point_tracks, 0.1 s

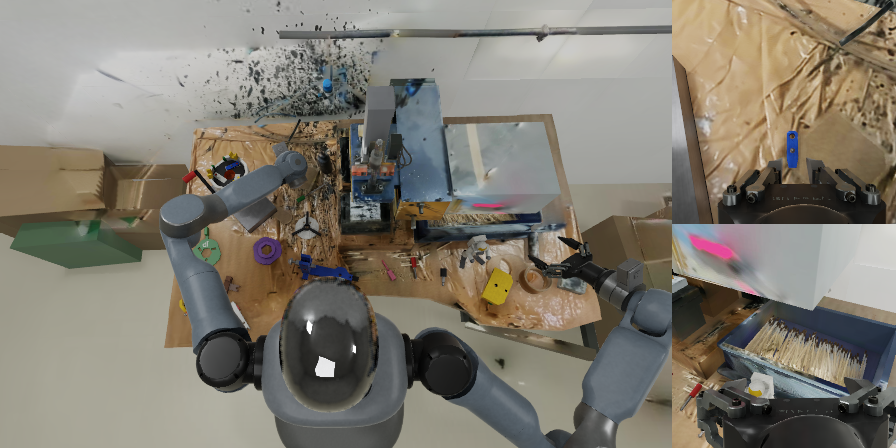R 567 61 1040, -40 -43 81, 87 -46 18, 103. L -176 -165 1406, -14 1 99, 90 -42 13, 27. Camera 1283, -1 -36 -93
0: (583.0, 269.0, 0.943)
1: (525.1, 256.8, 1.029)
2: (559.6, 235.6, 1.052)
10: (289.4, 175.0, 1.287)
11: (294.4, 176.9, 1.409)
12: (282.9, 182.1, 1.402)

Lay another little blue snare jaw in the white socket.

10: (289.5, 175.2, 1.292)
11: (294.4, 177.0, 1.414)
12: (282.6, 182.3, 1.408)
